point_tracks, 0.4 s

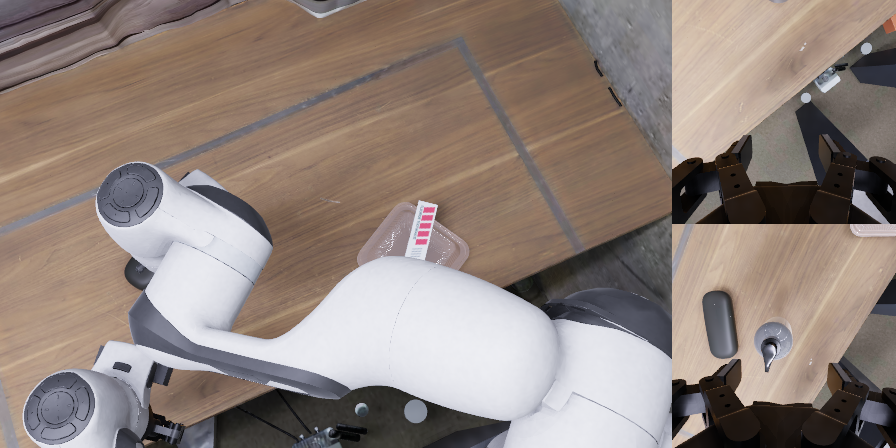R -195 64 1020, 2 28 96, 77 61 -20, 77. L -266 280 1013, 1 31 95, 96 25 -9, 59. Camera 1273, 0 -30 -95
0: (178.3, 247.8, 0.905)
1: (172.9, 248.2, 1.030)
2: (223.1, 290.8, 1.011)
10: (121.2, 419.2, 0.899)
11: (172.7, 431.4, 1.010)
12: (119.5, 416.0, 1.017)

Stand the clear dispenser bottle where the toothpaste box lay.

0: (182.5, 251.7, 0.905)
1: (174.9, 253.5, 1.029)
2: (225.5, 295.8, 1.010)
10: (121.3, 419.2, 0.899)
11: (172.8, 431.4, 1.010)
12: (119.6, 416.0, 1.017)
